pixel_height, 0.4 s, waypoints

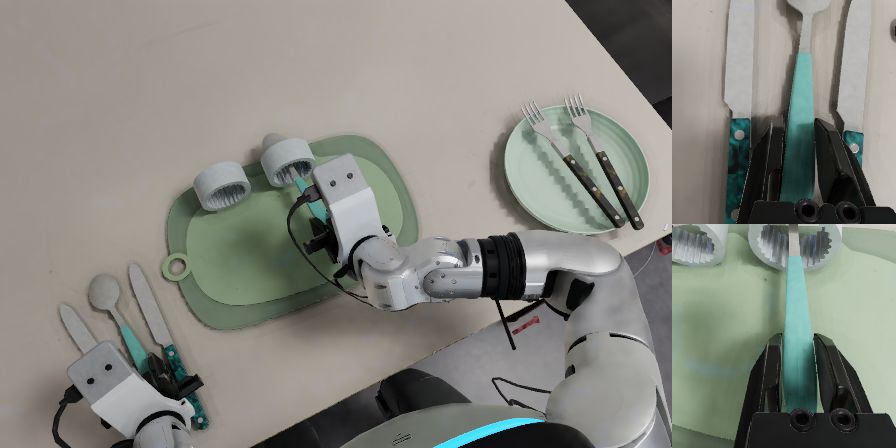R -18 631 256, -43 64 64, 87 9 49, 20. L -233 665 78, -44 65 62, 81 -1 59, 19. Camera 675, 0 93 37, 100 0 0

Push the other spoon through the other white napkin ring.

R304201034510514494480 L139363028500500501481
